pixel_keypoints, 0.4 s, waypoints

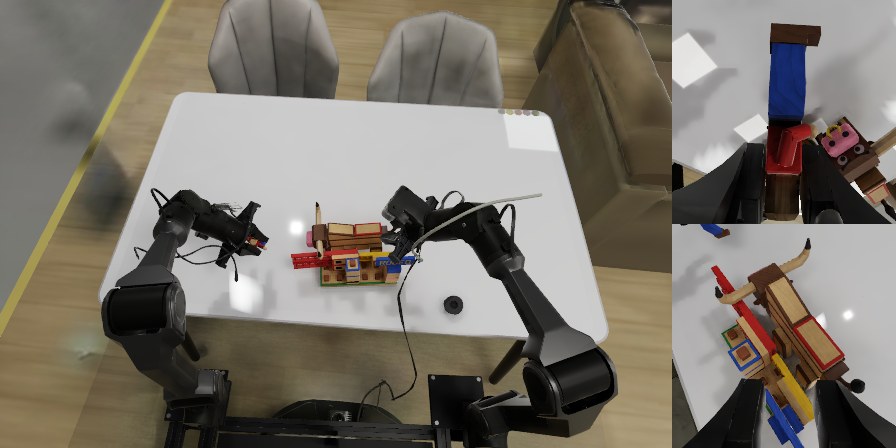R 116 14 836, -50 11 86, 55 -73 42, 25. L -180 47 944, 52 35 78, 48 -87 7, 15. Camera 960, 0 -51 -86

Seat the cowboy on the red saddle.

R630507498583530503597507505 L388492468426511476421521481
